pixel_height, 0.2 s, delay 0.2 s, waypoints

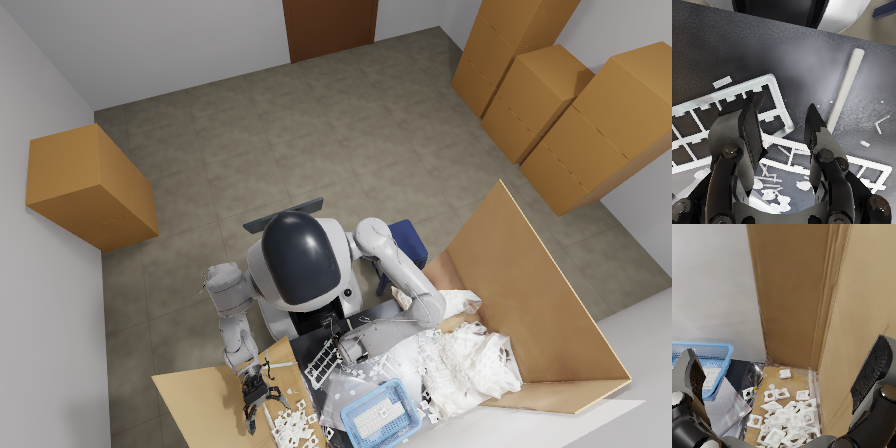R -196 1150 -90, 53 -1 -85, -85 2 -53, 121. L 20 1433 205, -19 94 28, 84 0 55, 32. Camera 1479, 0 89 47, 100 0 0

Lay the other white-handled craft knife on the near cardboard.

R272423329501500501500 L348333047500515499503
